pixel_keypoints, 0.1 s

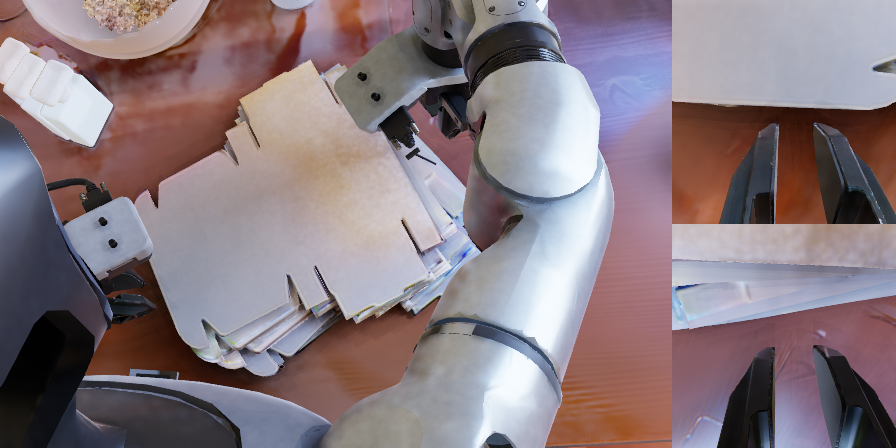R 90 -90 750, 4 42 90, -45 -80 40, 20. L -168 62 763, 52 14 84, 44 80 -41, 19. Camera 721, -23 -32 -92

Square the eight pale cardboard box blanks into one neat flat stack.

R618225515622382512596323514 L197594514319641511301578513
